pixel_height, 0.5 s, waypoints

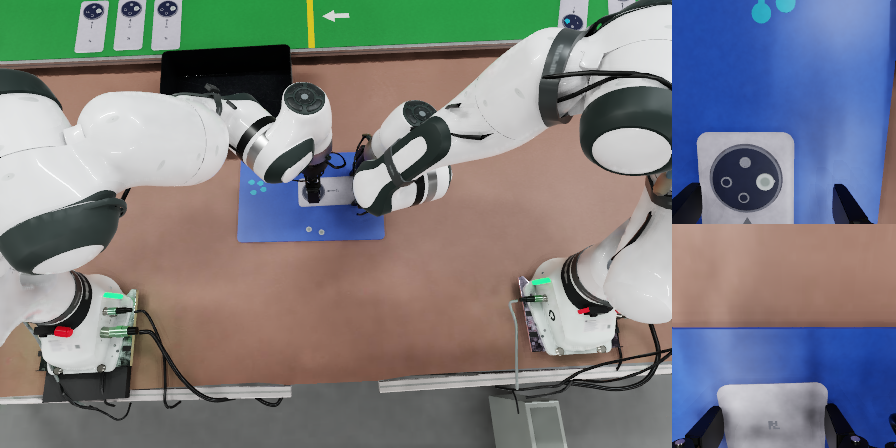R 49 1021 419, -28 96 -1, 5 0 -100, 73. L -52 1003 432, 0 100 0, -5 -1 100, 90. Camera 1029, 0 95 31, 100 0 0

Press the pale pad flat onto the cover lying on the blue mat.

R355190005500500500486 L313181037499500500500
